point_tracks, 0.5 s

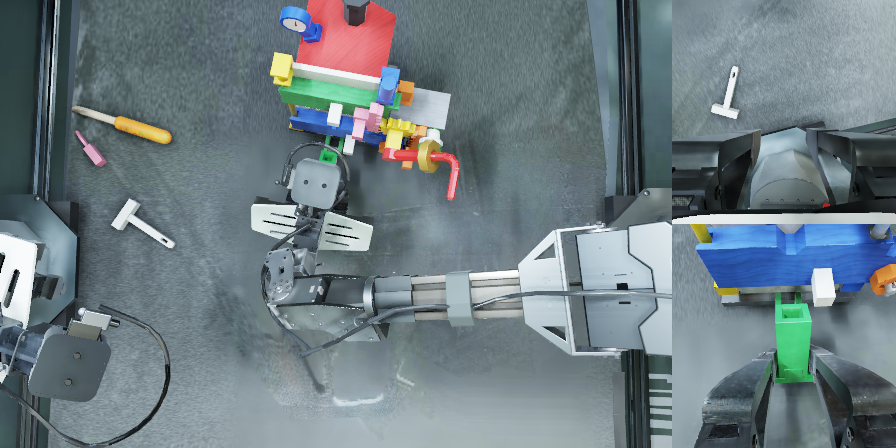R -15 -64 681, 16 -70 70, 98 19 -3, 21. L -290 87 498, 2 8 100, -28 96 -7, 33. Camera 719, -1 -8 -100
0: (308.7, 240.2, 0.597)
1: (310.9, 175.2, 0.681)
2: (340.2, 180.8, 0.680)
10: (-42.3, 324.0, 0.379)
11: (42.2, 334.9, 0.496)
12: (58.9, 284.1, 0.500)

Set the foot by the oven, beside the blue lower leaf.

0: (310.1, 233.2, 0.600)
1: (319.9, 170.6, 0.684)
2: (334.0, 173.4, 0.683)
10: (-42.3, 324.0, 0.379)
11: (42.1, 335.2, 0.496)
12: (58.9, 283.9, 0.500)
